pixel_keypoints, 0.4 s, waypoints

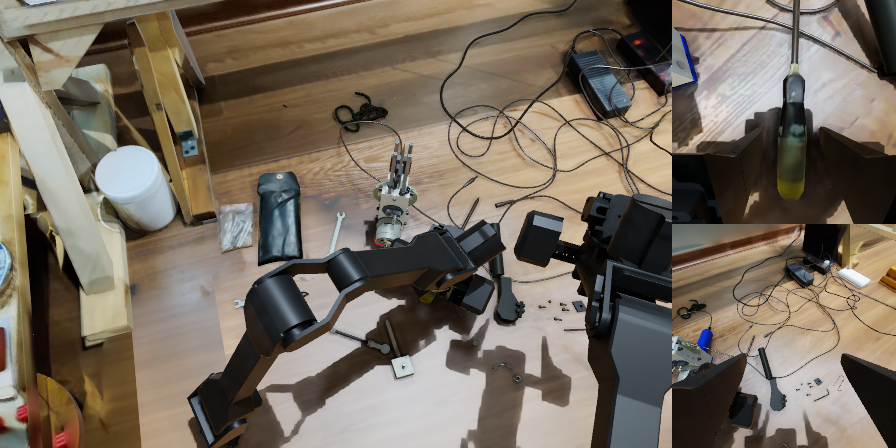R 333 15 685, 26 -34 90, 95 28 -16, 86. L 185 101 957, 17 15 97, 88 41 -22, 51. Camera 910, -1 -47 -88

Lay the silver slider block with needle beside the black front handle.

L601576476619595478580568480
